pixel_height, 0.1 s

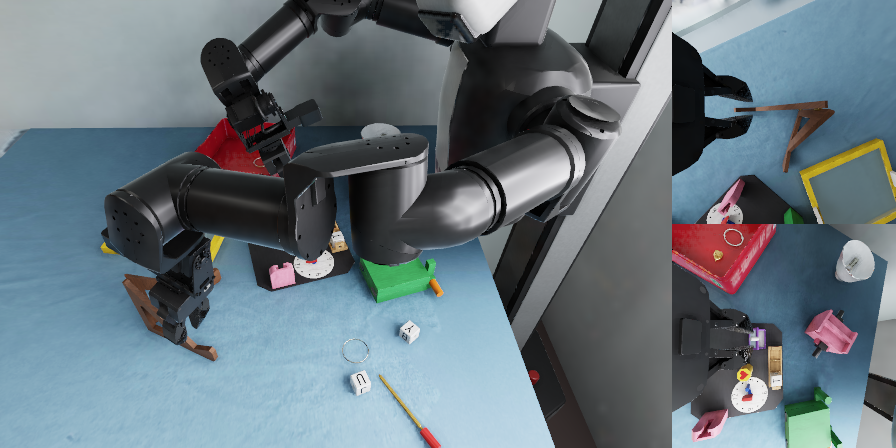R -89 644 782, 32 94 9, 30 -1 -95, 23. L -262 649 414, -19 98 10, 48 0 88, 24. Camera 724, 0 68 73, 100 0 0

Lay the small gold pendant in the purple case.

R297195086500500501501 L189331075500500500501
